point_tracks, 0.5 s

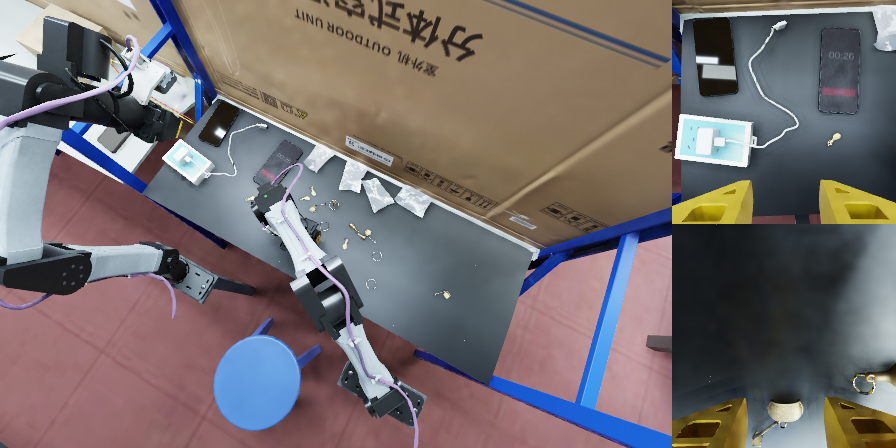R -71 67 847, 30 44 85, 49 -83 26, 30. L -335 -205 604, 24 -16 96, 86 48 -13, 25. Camera 847, 1 -28 -96
0: (292.6, 229.5, 0.746)
1: (306.0, 255.3, 0.841)
2: (315.2, 240.1, 0.854)
10: (112.0, 109.6, 0.489)
11: (178.0, 126.5, 0.601)
12: (160.1, 116.5, 0.607)

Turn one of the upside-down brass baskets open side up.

0: (294.4, 231.3, 0.750)
1: (309.2, 257.7, 0.841)
2: (318.5, 242.5, 0.854)
10: (112.0, 109.7, 0.489)
11: (178.1, 126.6, 0.600)
12: (159.9, 116.6, 0.606)
